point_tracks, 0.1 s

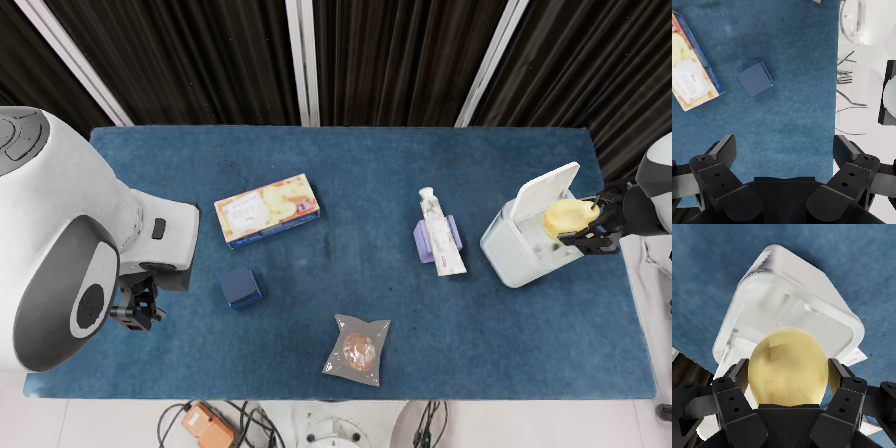R 400 -5 720, -34 13 93, -57 76 -31, 67. L -231 75 578, -3 40 92, -4 92 -40, 85. Camera 882, 1 -38 -92
0: (649.0, 209.7, 0.609)
1: (586.0, 201.6, 0.734)
2: (565.2, 241.1, 0.707)
10: (126.5, 249.6, 0.468)
11: (155.6, 319.4, 0.557)
12: (171.5, 243.5, 0.599)

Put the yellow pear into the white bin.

0: (647.1, 208.8, 0.610)
1: (579.2, 209.6, 0.729)
2: (568.0, 231.0, 0.714)
